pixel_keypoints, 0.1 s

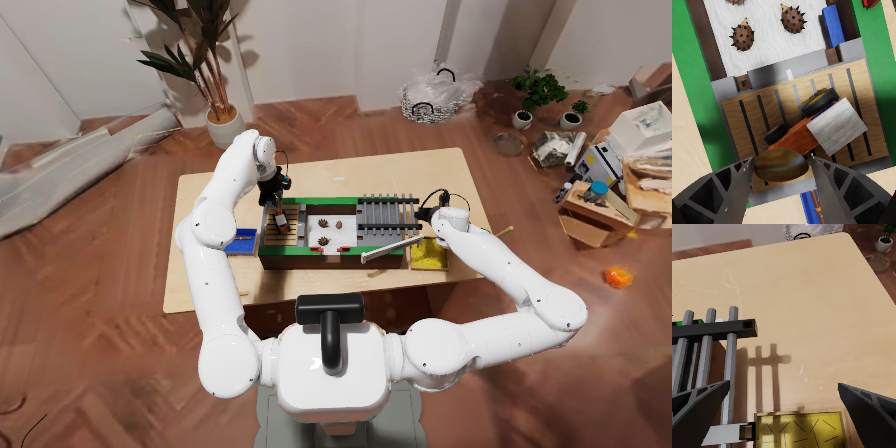R 315 -30 1276, 4 -18 98, 99 11 -2, 74. L -191 -69 1283, 15 54 83, -29 82 -49, 35. Camera 1273, -2 -52 -86

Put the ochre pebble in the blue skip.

R617498490591485491623491491 L420438505429479507433464502
